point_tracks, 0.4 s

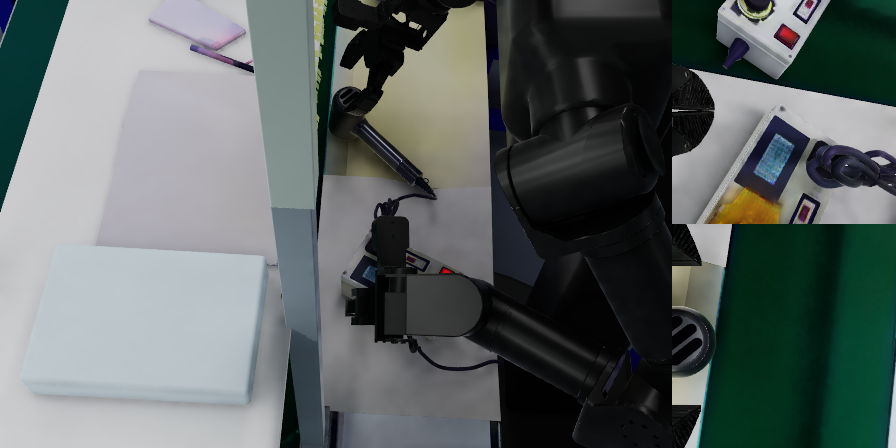R 16 -248 1583, -51 48 72, -7 -85 52, 105. L 36 137 1352, -22 12 97, 98 5 22, 0. Camera 1347, 0 -52 -85
0: (379.1, 53.6, 1.497)
1: (347.3, 119.2, 1.550)
2: (342.0, 68.2, 1.615)
10: (378.1, 307.3, 1.235)
11: (364.2, 309.1, 1.354)
12: (352.2, 308.8, 1.349)

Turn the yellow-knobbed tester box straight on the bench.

0: (387.6, 50.7, 1.498)
1: (356.9, 116.9, 1.553)
2: (351.3, 66.2, 1.618)
10: (362.1, 288.5, 1.257)
11: (351.8, 294.4, 1.375)
12: (339.9, 293.1, 1.372)
